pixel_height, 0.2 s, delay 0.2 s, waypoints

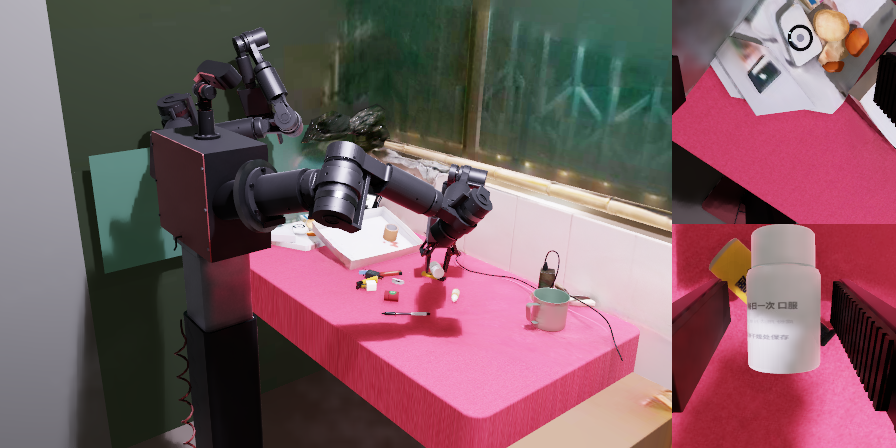R 318 823 1847, -3 95 31, 100 0 10, 52. L -235 503 2192, 22 95 20, 95 -17 -25, 86. Camera 861, 0 34 94, 100 0 0

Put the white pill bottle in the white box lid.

R436268037499499500494 L269144358500500500500
